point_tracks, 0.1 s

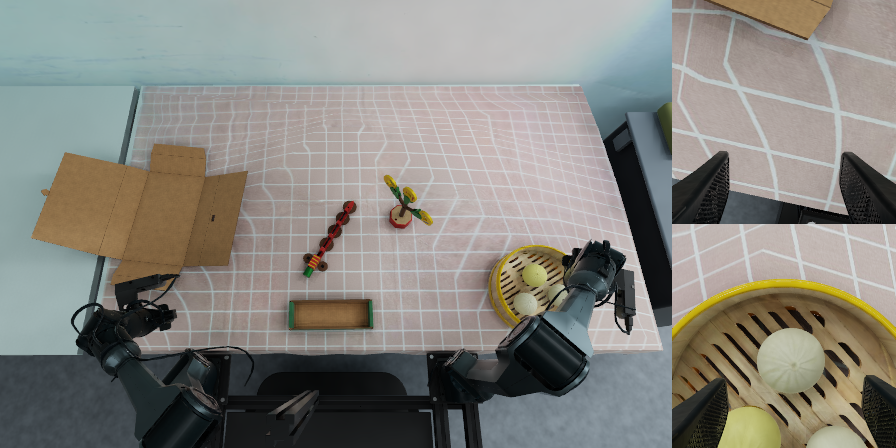R 537 150 909, 28 39 88, -19 92 -35, 73. L -417 220 915, -2 16 99, 97 -21 6, 60. Camera 1016, 0 -35 -94
0: (585.2, 275.1, 0.804)
1: (570.7, 270.4, 0.925)
2: (571.2, 309.9, 0.893)
10: (129.7, 324.5, 0.797)
11: (172.4, 315.8, 0.918)
12: (137.8, 323.7, 0.913)

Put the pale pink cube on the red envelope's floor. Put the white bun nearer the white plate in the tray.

0: (587.4, 273.8, 0.805)
1: (573.0, 268.5, 0.926)
2: (573.6, 308.4, 0.894)
10: (90.2, 323.4, 0.793)
11: (137.1, 314.0, 0.915)
12: (101.4, 322.6, 0.908)
